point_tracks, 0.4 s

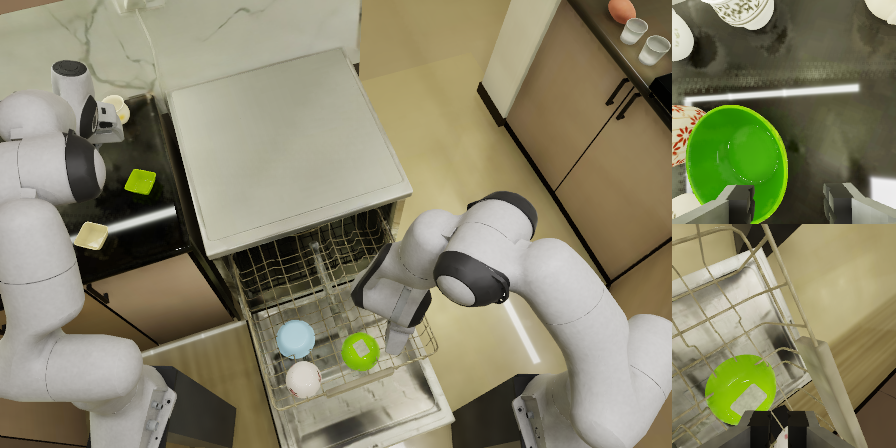R 145 303 1382, -22 76 61, -14 59 -79, 9. L -676 -203 1354, -29 52 81, 90 -13 41, 40. Camera 1207, -1 -45 -89
0: (402.3, 305.7, 1.308)
1: (389.3, 330.6, 1.393)
2: (388.7, 338.8, 1.370)
10: (78.9, 117.7, 1.258)
11: (96.7, 147.7, 1.366)
12: (72.1, 149.3, 1.342)

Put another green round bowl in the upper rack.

0: (402.3, 305.6, 1.309)
1: (389.3, 330.2, 1.394)
2: (388.7, 339.2, 1.369)
10: (80.5, 130.1, 1.291)
11: (97.7, 158.4, 1.400)
12: (74.0, 160.1, 1.376)
